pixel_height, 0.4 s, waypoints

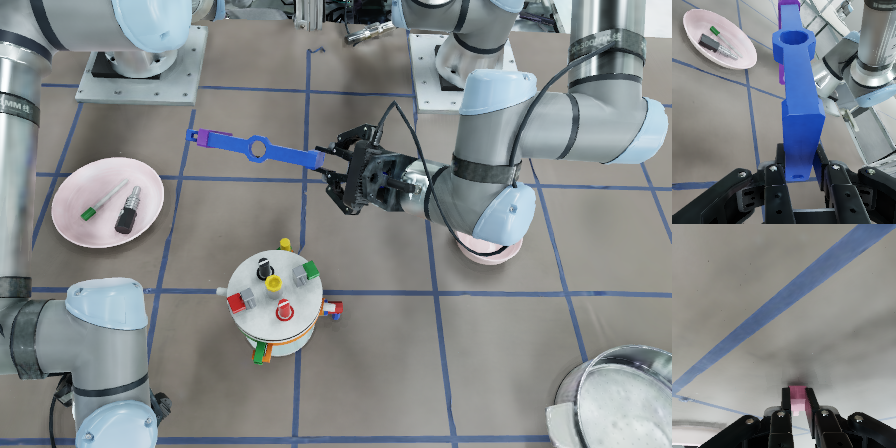R -336 782 209, -46 74 49, -70 3 -71, 15. L 11 604 465, -70 44 56, 18 -65 74, 27. Camera 801, 5 86 50, 100 -5 0

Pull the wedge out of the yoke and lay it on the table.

R097352018500500500516 L322160197500500500474
